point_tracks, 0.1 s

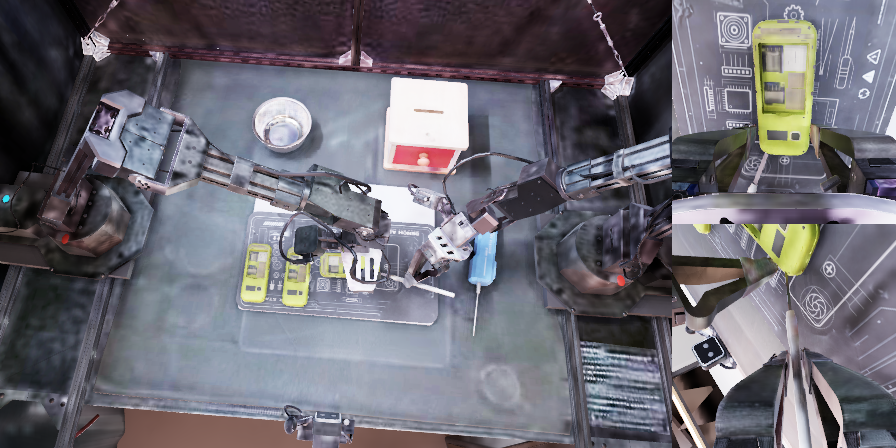R 133 101 837, -66 60 45, 55 -2 83, 7. L 56 75 875, 3 37 93, 1 -93 37, 46. Camera 865, 2 -37 -93
0: (462.7, 241.2, 0.783)
1: (407.1, 281.4, 0.826)
2: (413.3, 279.6, 0.849)
10: (368.6, 242.7, 0.763)
11: (365.9, 247.2, 0.887)
12: (366.3, 281.4, 0.862)

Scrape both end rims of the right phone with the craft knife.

0: (462.2, 241.6, 0.785)
1: (407.9, 281.7, 0.832)
2: (412.6, 280.3, 0.848)
10: (368.6, 242.6, 0.763)
11: (366.1, 258.4, 0.879)
12: (366.2, 269.7, 0.871)
